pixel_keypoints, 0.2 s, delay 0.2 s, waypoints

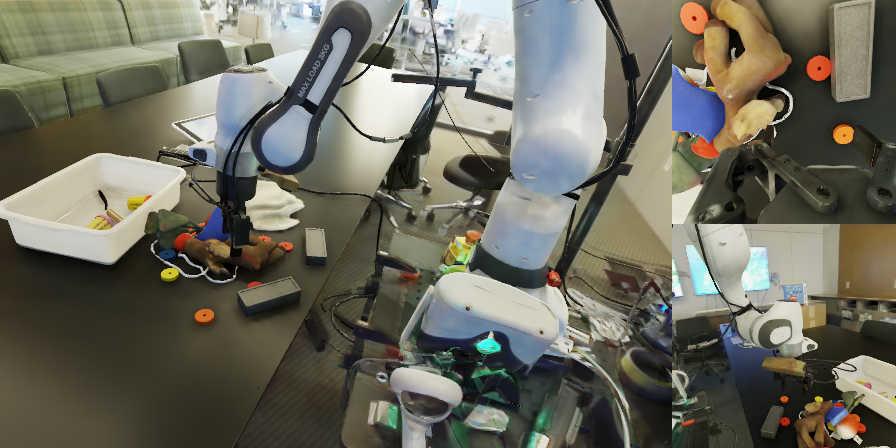R -213 40 809, -20 85 49, 40 53 -75, 78. Camera 604, 14 -84 -52

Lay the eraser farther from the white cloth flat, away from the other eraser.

R429465481417524481432563491
